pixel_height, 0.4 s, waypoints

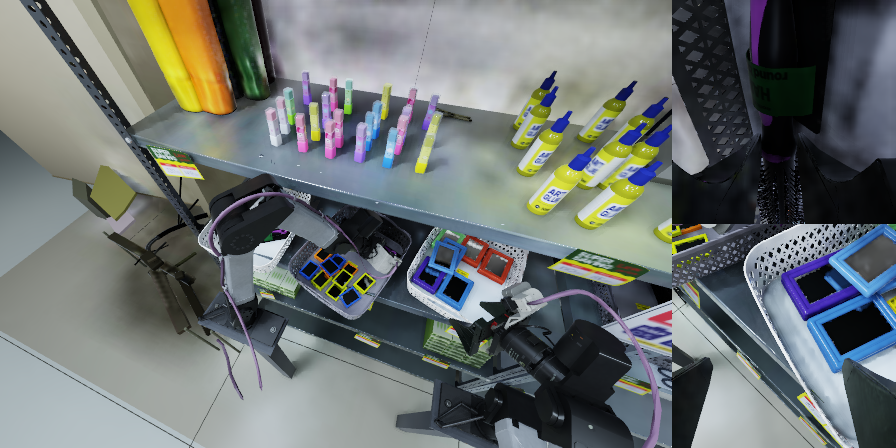R 295 558 190, -39 34 86, 91 0 41, 87. L 107 682 477, 55 73 40, -50 68 -53, 23. Camera 700, 0 79 62, 100 0 0

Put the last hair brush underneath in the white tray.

R470313142500500500501 L364228113502499497477
